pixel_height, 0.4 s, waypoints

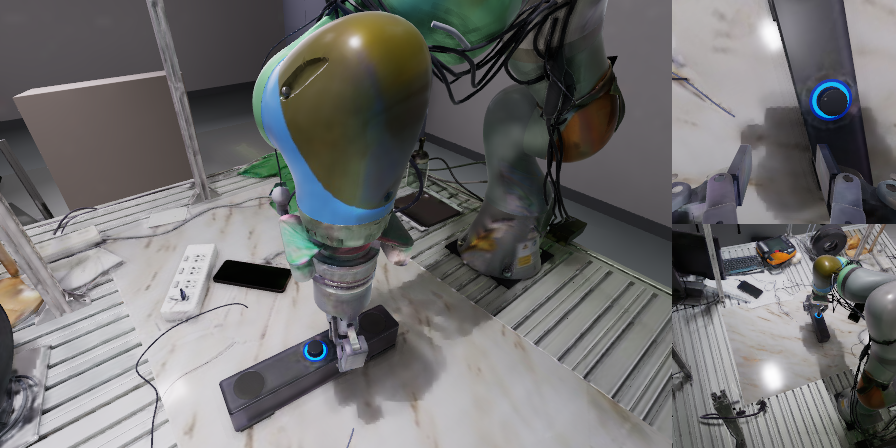R 8 457 318, -1 100 0, -25 -1 97, 52. Camera 574, 0 58 81, 100 0 0

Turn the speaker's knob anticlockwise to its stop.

R317336103500524500501
